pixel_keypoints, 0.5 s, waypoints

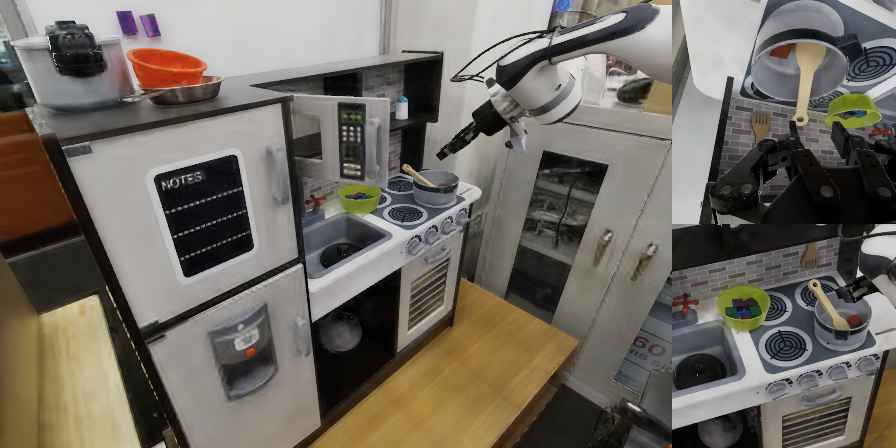R 287 -190 967, -60 47 65, -46 46 -76, 40. Camera 468, -4 -87 -50

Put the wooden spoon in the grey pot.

R649342489612383486607391492
